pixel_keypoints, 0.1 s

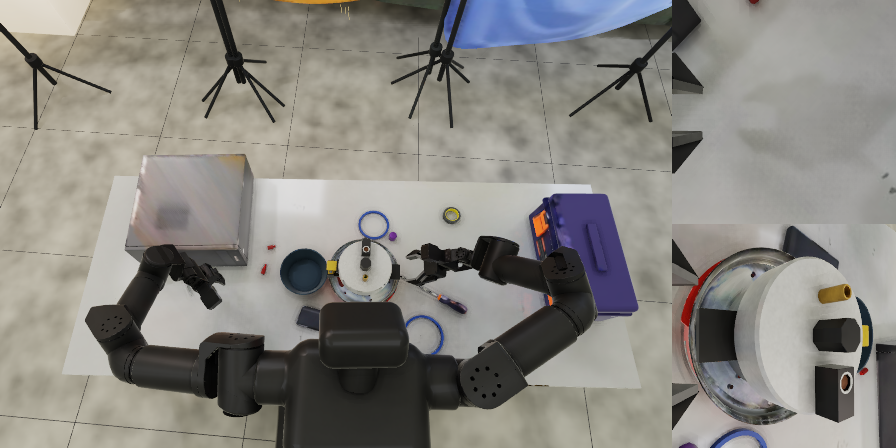R 240 149 1310, -70 24 67, 5 -92 39, 73. L -404 208 1355, 19 37 91, -76 64 -10, 29. Camera 1404, 0 -38 -92

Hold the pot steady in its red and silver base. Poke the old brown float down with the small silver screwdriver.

R605558500573590499572546502 L355575503364597503380582504
